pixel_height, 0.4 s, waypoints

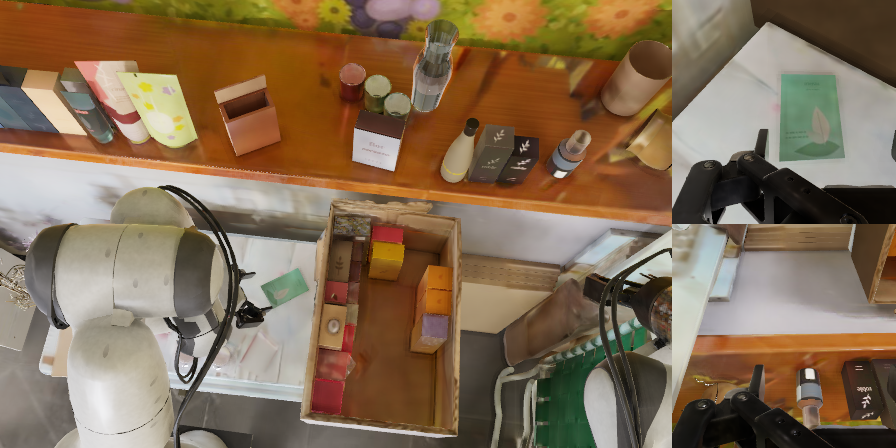R 427 816 231, 5 87 49, -99 -1 13, 88. L -170 1273 340, 62 71 33, 46 1 -89, 88. Camera 1350, 0 93 37, 100 0 0

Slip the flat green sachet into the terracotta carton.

L271291027500501499494
